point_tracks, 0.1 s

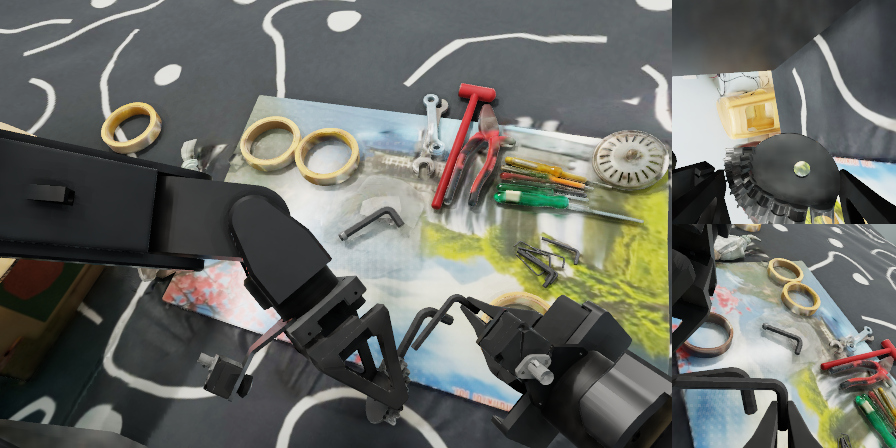R 117 73 369, -45 -39 80, 60 -80 -5, 5. L 36 135 379, 62 78 4, -24 13 96, 65. Camera 554, -15 -47 -87
0: (615.9, 420.3, 0.273)
1: (467.7, 324.0, 0.369)
2: (486.8, 299.7, 0.368)
10: (289.7, 273.1, 0.374)
11: (363.4, 373.7, 0.420)
12: (396.8, 395.0, 0.338)

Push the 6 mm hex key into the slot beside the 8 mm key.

0: (610.8, 423.6, 0.273)
1: (466.5, 323.8, 0.370)
2: (481.6, 304.8, 0.369)
10: (289.7, 273.0, 0.374)
11: (370.1, 377.8, 0.400)
12: (387.5, 388.9, 0.357)
